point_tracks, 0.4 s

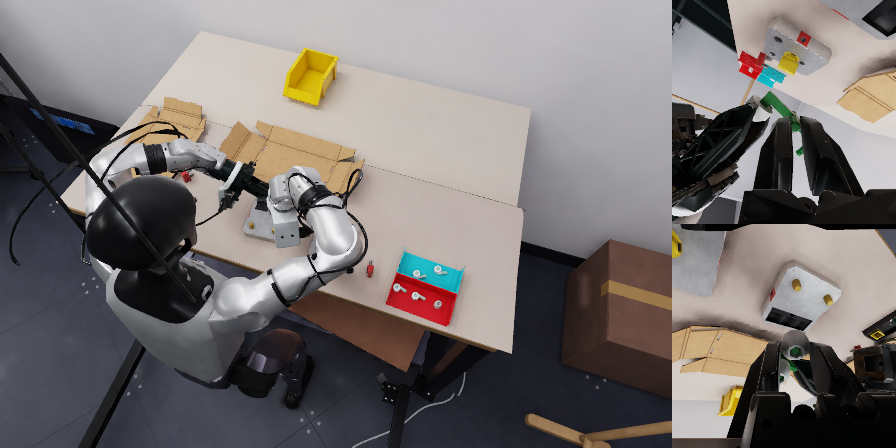R -126 -33 944, -21 12 97, -97 13 -22, 23. L -145 -63 968, 82 48 30, 5 -58 81, 8. Camera 937, 0 -50 -86
0: (284.2, 199.2, 0.828)
1: (288.9, 207.8, 0.949)
2: (269.7, 210.2, 0.940)
10: (224.5, 169.0, 0.932)
11: (273.2, 193.1, 0.979)
12: (271.1, 199.7, 0.956)

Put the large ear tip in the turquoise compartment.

0: (284.3, 198.8, 0.821)
1: (286.3, 207.8, 0.941)
2: (272.7, 209.6, 0.934)
10: (224.4, 169.7, 0.931)
11: (273.1, 194.4, 0.974)
12: (271.6, 199.1, 0.958)
